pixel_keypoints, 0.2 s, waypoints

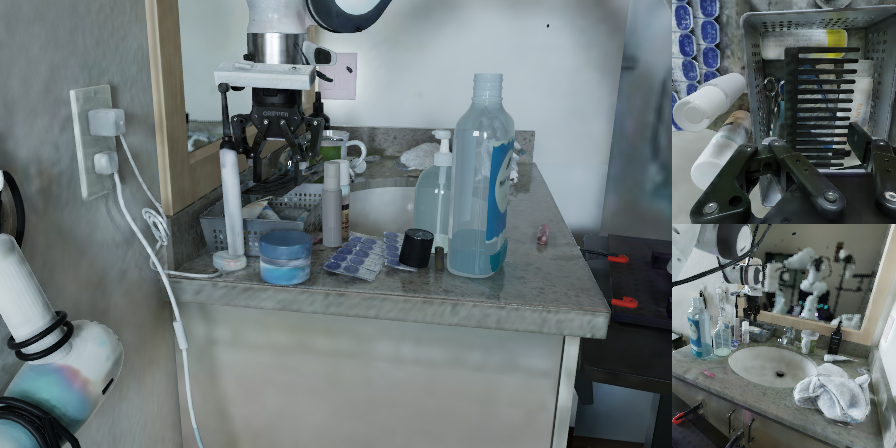R -90 -69 981, -2 96 27, -98 -8 20, 61. Camera 315, 0 -96 -29

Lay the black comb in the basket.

R440351506462469504420465506
